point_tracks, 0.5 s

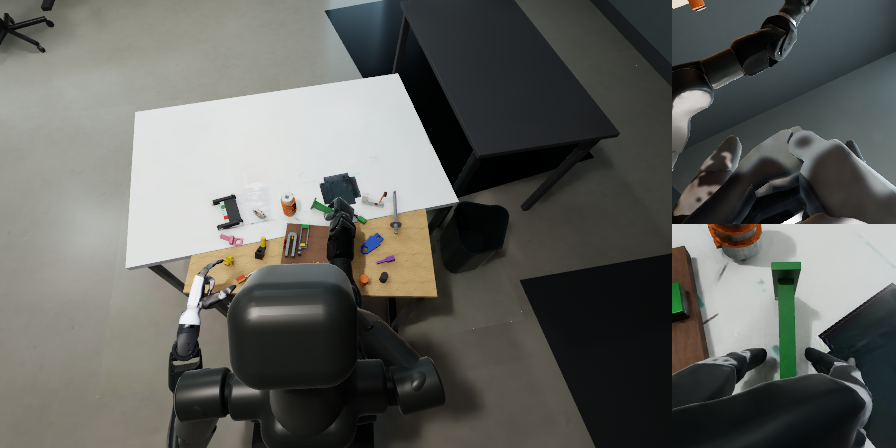R -33 -51 1277, -66 10 75, 38 -82 44, 30, tips -22 104 165, -24 155 181, -27 98 112, -46 102 113, -63 103 107. L -321 153 990, 90 -43 0, -43 -90 10, 73, tips 47 93 160, 49 186 161, 42 111 102, 62 113 95, 77 117 89. Camera 1125, 2 -47 -88
0: (349.0, 206.2, 1.188)
1: (324.9, 215.8, 1.267)
2: (330.0, 205.3, 1.288)
3: (-0.022, 0.104, 0.165)
4: (-0.024, 0.155, 0.181)
5: (-0.027, 0.098, 0.112)
6: (-0.046, 0.102, 0.113)
7: (-0.063, 0.103, 0.107)
10: (190.7, 293.5, 0.991)
11: (221.0, 261.6, 0.995)
12: (233.5, 290.3, 0.985)
13: (0.047, 0.093, 0.160)
14: (0.049, 0.186, 0.161)
15: (0.042, 0.111, 0.102)
16: (0.062, 0.113, 0.095)
17: (0.077, 0.117, 0.089)

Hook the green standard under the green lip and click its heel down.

0: (349.4, 206.1, 1.189)
1: (325.4, 215.1, 1.268)
2: (330.2, 205.5, 1.289)
